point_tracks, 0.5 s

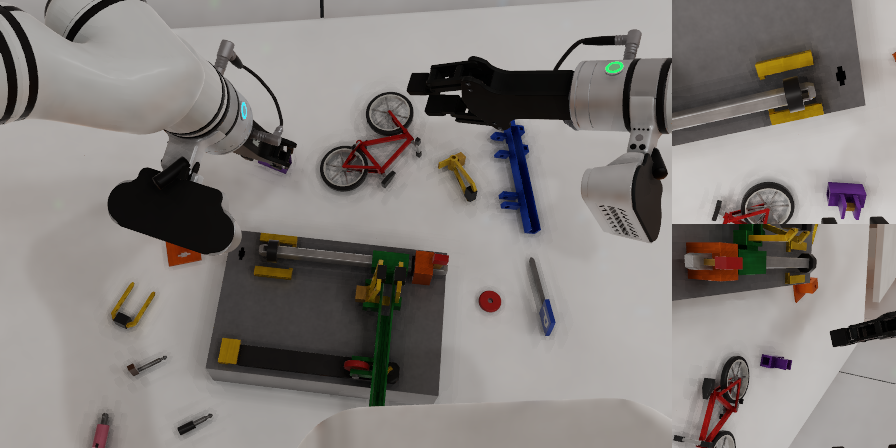R 89 -120 686, -81 -11 58, -51 -36 -78, 32. L -73 -70 741, 16 10 98, -94 -30 18, 25. Camera 753, 0 -43 -91
0: (559.5, 95.4, 0.617)
1: (443.0, 108.4, 0.706)
2: (419.9, 80.2, 0.666)
10: (226.9, 126.6, 0.623)
11: (242.7, 147.5, 0.745)
12: (283.8, 160.1, 0.737)

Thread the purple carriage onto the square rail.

0: (559.5, 94.9, 0.617)
1: (443.1, 108.2, 0.706)
2: (419.9, 79.7, 0.665)
10: (217.4, 120.9, 0.636)
11: (238.1, 131.0, 0.758)
12: (278.9, 145.8, 0.750)
